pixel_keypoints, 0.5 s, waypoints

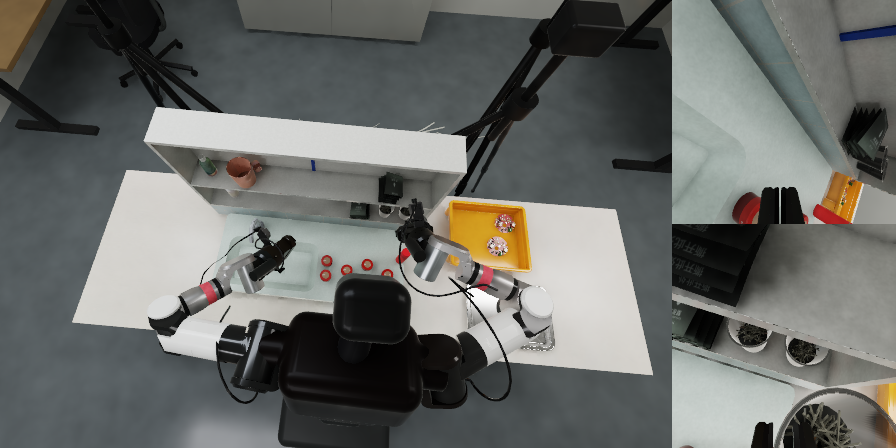R 263 -1 1069, -2 -37 93, 98 -19 -5, 9. L -174 68 1173, 34 -48 81, 49 -65 -58, 0. Camera 1331, 1 -32 -95

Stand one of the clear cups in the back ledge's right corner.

R540531628544515614548518612 L440552500457523500455528500
